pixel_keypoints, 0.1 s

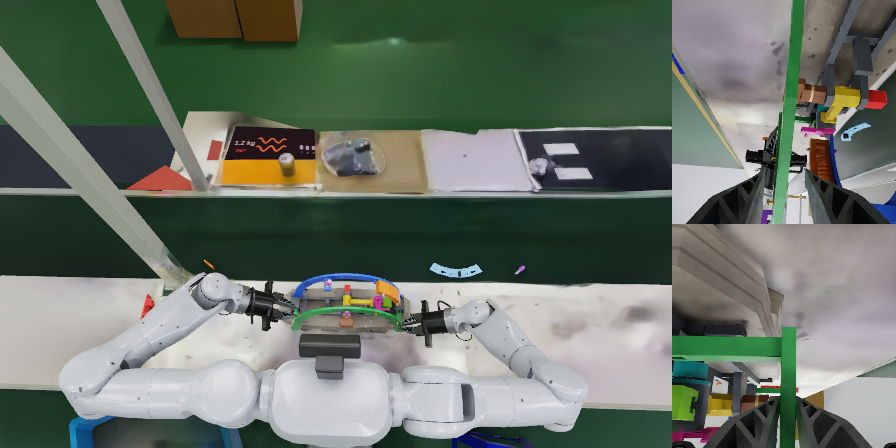R 203 324 1244, -85 26 45, -2 85 -53, 7. L -114 249 1137, 83 31 46, -3 -80 60, 22. Camera 1317, -2 -53 -85

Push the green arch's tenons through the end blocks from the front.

R601645500564649498564658502 L419617508455621517454645514
